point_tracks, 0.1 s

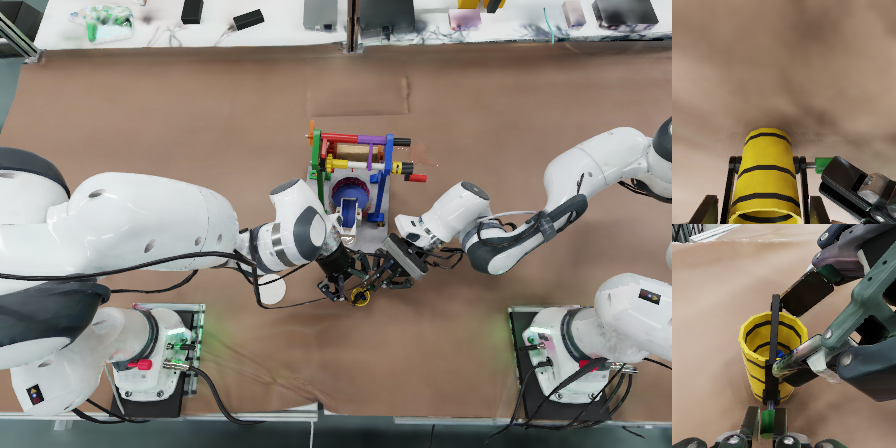R 106 161 890, -58 68 44, -66 -71 22, 11. L 55 176 852, 44 72 54, 76 -62 20, 57. Camera 930, -3 -33 -94
0: (405.8, 255.5, 0.836)
1: (379.5, 288.4, 0.886)
2: (371.5, 279.7, 0.893)
10: (336.8, 262.0, 0.788)
11: (368.4, 282.7, 0.860)
12: (346.3, 302.5, 0.844)

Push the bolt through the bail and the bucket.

0: (403.7, 257.4, 0.834)
1: (376.0, 288.7, 0.885)
2: (370.9, 283.0, 0.890)
10: (336.7, 261.8, 0.788)
11: (362.6, 287.7, 0.856)
12: (352.2, 297.0, 0.849)
